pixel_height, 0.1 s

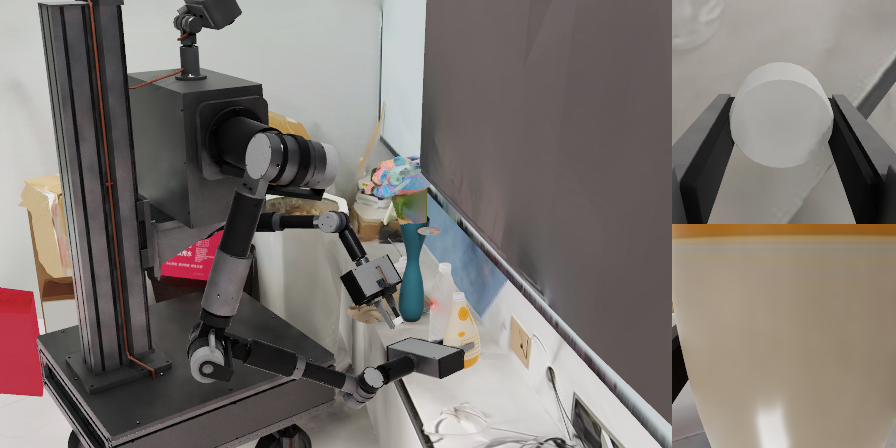R 282 865 1561, 72 10 69, -70 18 70, 61. L 149 886 1714, 48 76 -44, -66 -2 -75, 31. Camera 952, 0 34 94, 100 0 0

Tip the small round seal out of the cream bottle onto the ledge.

R458343087500500500459 L402329054496500493469
